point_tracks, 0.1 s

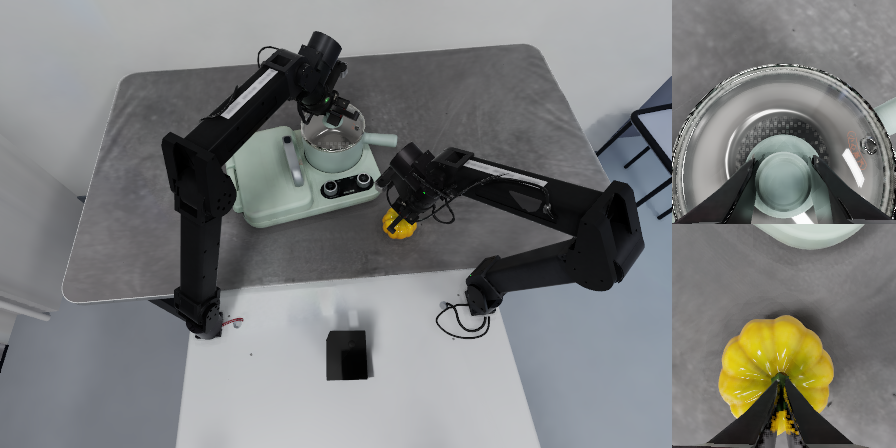R 159 -23 846, -14 28 95, 68 -67 30, 3. L -8 -257 851, 29 2 96, 85 46 -26, 30. Camera 816, -2 -46 -89
0: (422.3, 195.9, 0.732)
1: (400.7, 217.4, 0.842)
2: (406.7, 211.0, 0.849)
10: (315.2, 97.2, 0.736)
11: (341.5, 119.1, 0.844)
12: (323.7, 111.2, 0.857)

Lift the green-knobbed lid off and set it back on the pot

0: (425.0, 190.6, 0.713)
1: (402.5, 212.6, 0.824)
2: (407.9, 206.9, 0.830)
10: (313.2, 89.5, 0.718)
11: (334.6, 110.4, 0.831)
12: (327.2, 107.1, 0.836)
